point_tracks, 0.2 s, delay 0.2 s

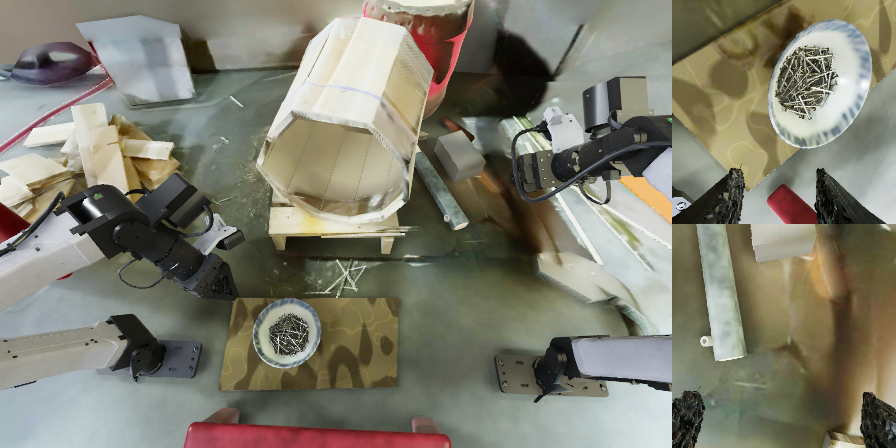R 389 -94 645, -6 4 100, 99 -13 7, 79. L -200 125 596, 47 62 63, 76 9 -64, 37. Camera 732, -2 -51 -86
0: (582.3, 162.4, 0.525)
1: (508.9, 179.3, 0.642)
2: (556.3, 173.5, 0.648)
10: (175.5, 255.9, 0.520)
11: (235.3, 295.9, 0.578)
12: (218.3, 289.0, 0.614)

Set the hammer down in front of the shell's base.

0: (537.8, 161.9, 0.589)
1: (479.8, 174.6, 0.706)
2: (518.8, 167.5, 0.712)
10: (173.8, 258.1, 0.517)
11: (234.3, 299.7, 0.570)
12: (217.5, 292.9, 0.608)
